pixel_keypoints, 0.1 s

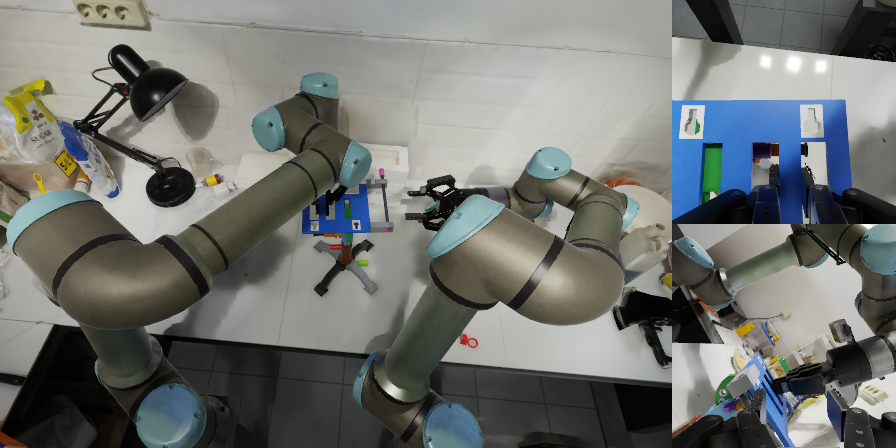R 175 -44 924, -100 2 -5, 1 -90 -43, 53. L -34 -39 975, -1 75 66, -100 1 -3, 19. Camera 1053, 2 -56 -83

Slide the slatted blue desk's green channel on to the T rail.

R625471500573491499576452502 L486416498483478498490477498
